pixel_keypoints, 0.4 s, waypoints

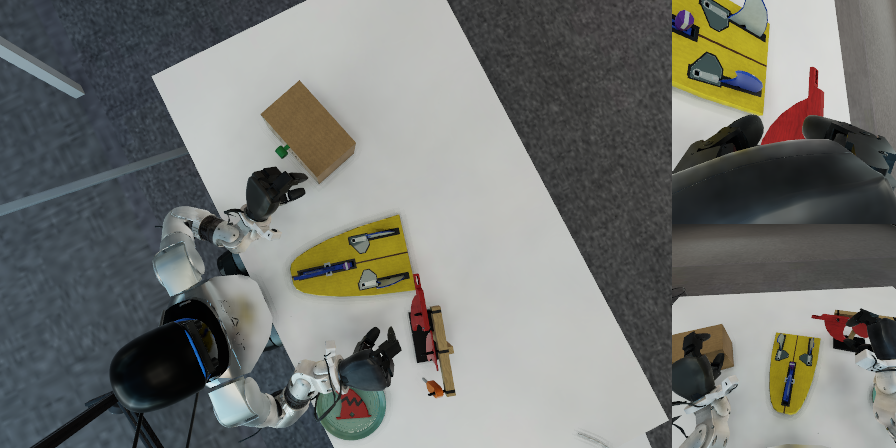R 104 231 852, 42 -67 61, 66 -23 -71, 31, tips -24 62 122, -24 107 123, -53 48 55. L -75 -85 874, 92 -26 29, 17 -40 -90, 50, tips 28 51 122, 31 117 119, 58 47 55. Camera 1049, 0 -4 -100

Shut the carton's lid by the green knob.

R527738499538662502558661496t500501500i500499500m500500500 L412463496468429489465454497t500501500i500499500m500500500
